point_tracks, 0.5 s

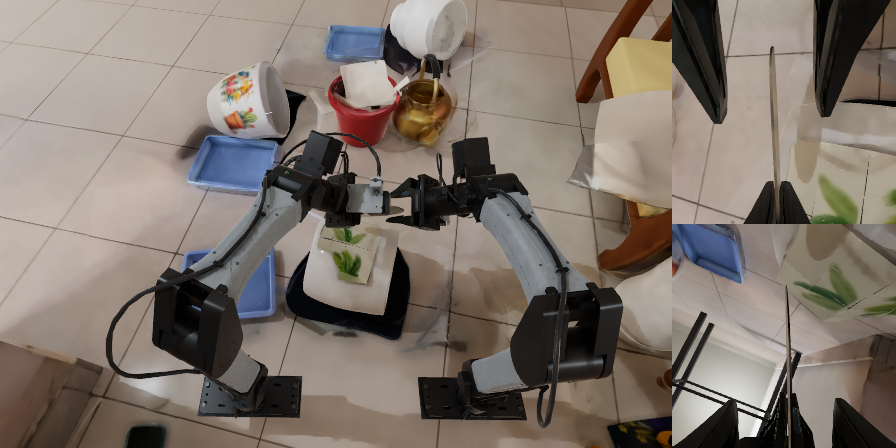R 118 -33 787, -75 9 65, -2 99 -16, 48. L 62 -33 788, 65 14 75, -4 99 -15, 4. Camera 1008, -2 -52 -85
0: (447.8, 200.5, 0.709)
1: (393.1, 191.9, 0.793)
2: (393.1, 224.2, 0.782)
10: (327.6, 196.8, 0.698)
11: (365.7, 213.8, 0.787)
12: (366.1, 202.4, 0.790)

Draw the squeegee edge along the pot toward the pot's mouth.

0: (447.1, 201.0, 0.710)
1: (392.9, 196.9, 0.794)
2: (392.9, 220.6, 0.785)
10: (327.7, 196.6, 0.698)
11: (366.1, 212.7, 0.786)
12: (366.4, 203.2, 0.789)
